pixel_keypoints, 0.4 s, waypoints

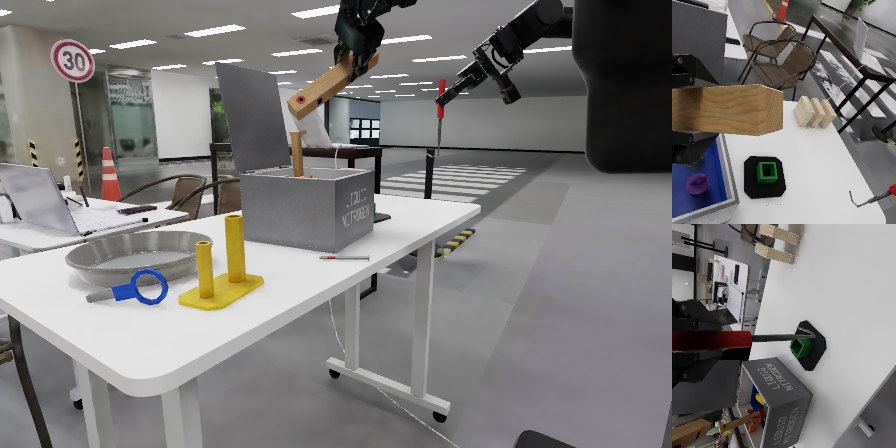R 286 -333 1079, -77 62 16, -3 22 -98, 18. L 26 -331 858, -19 42 89, 63 75 -21, 36. Camera 240, 0 -97 -23

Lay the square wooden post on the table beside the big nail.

R642271500605317494606315507 L501216406497316395490297411
